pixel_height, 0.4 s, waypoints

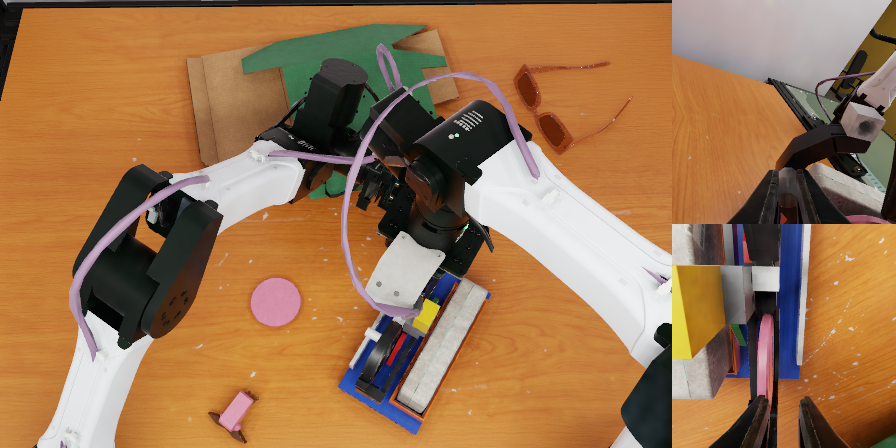R 85 713 260, -6 100 -5, -85 -3 52, 18. L 116 718 337, 86 4 -51, -42 -50 -76, 10. Camera 850, -2 92 40, 100 2 0

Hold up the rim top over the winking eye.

R447267172503504508501 L442206126497500502497
